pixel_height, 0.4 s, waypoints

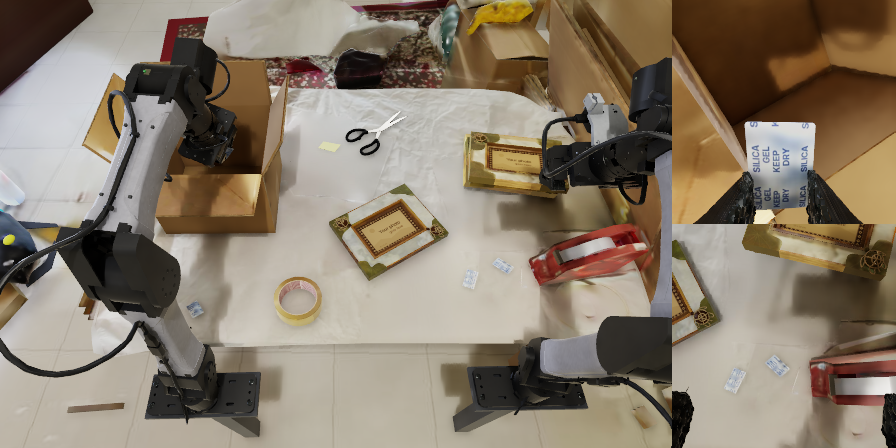R 389 538 443, -3 89 45, 100 2 4, 94. L -225 579 547, 2 92 40, 39 -37 84, 26. Camera 844, -1 84 55, 100 1 0

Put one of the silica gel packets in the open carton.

R572177306 L242146152506466483496
